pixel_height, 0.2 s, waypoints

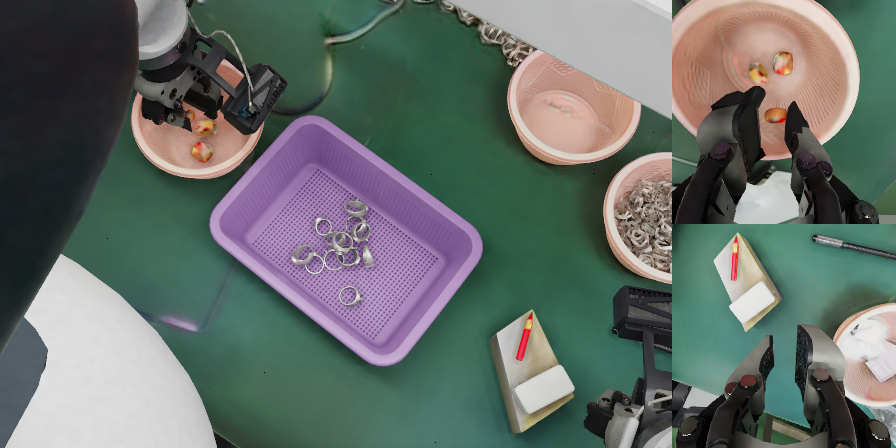R 265 770 85, 7 91 41, 99 0 -15, 17. L -167 842 416, 8 100 -4, -50 0 -87, 14. Camera 949, 0 95 32, 100 0 0

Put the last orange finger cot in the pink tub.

R623403179500500500501 L186124069500498500486
